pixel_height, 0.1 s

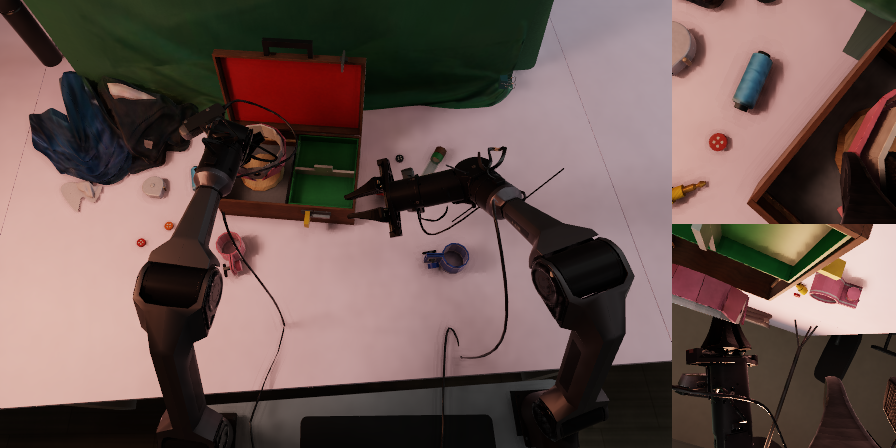R 19 749 382, -92 39 -2, 15 31 -94, 29. L -236 776 504, -24 89 39, 83 -3 56, 13. Camera 903, -2 91 42, 100 2 0

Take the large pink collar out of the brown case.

R337208144502500500500 L234175130495492486487
